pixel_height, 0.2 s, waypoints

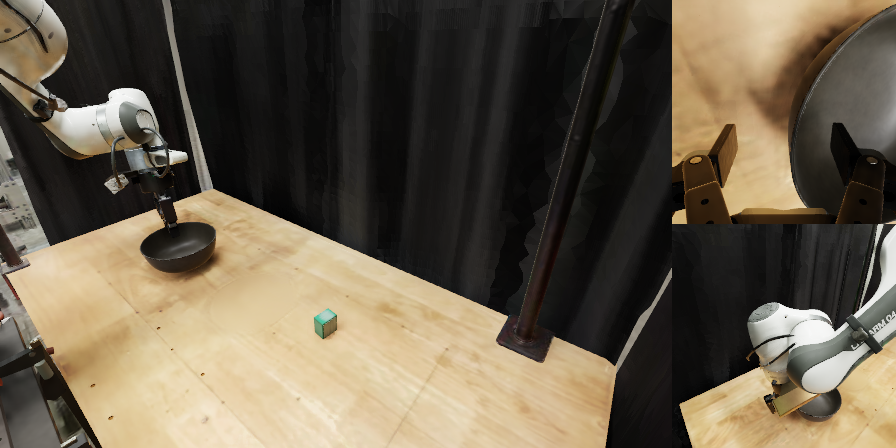R -433 442 759, 15 97 -21, 55 -26 -79, 68. Camera 489, -1 49 87, 100 2 0

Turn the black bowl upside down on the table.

R172232048500500500499
